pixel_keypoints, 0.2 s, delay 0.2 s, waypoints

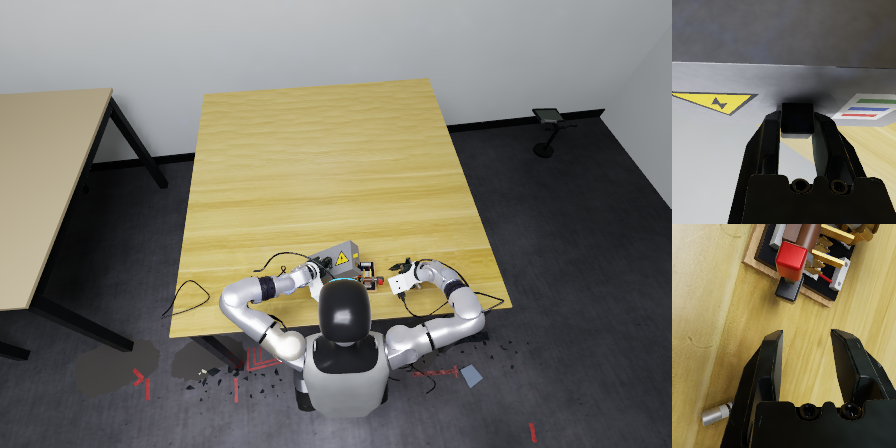R 190 166 1179, -54 14 83, -37 -93 -7, 31. L -30 119 1141, 40 -19 90, -83 35 44, 20. Camera 1181, -1 -53 -85

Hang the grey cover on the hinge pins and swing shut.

R583573500559585500554564500 L475583500492565492498561495
